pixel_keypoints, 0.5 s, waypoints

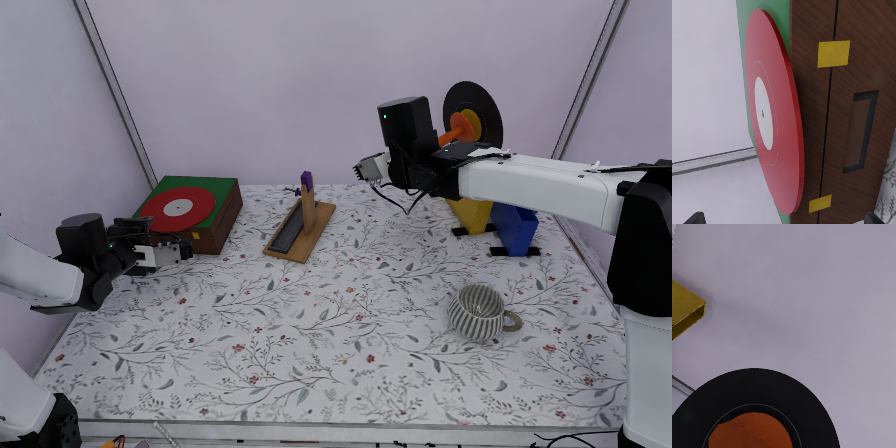R 157 -161 726, 27 -43 86, -46 -84 -28, 14. L -395 23 810, 10 -35 93, -2 93 36, 70. Camera 654, -2 -76 -65

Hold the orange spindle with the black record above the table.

R566402436555363436551348432 L281553500
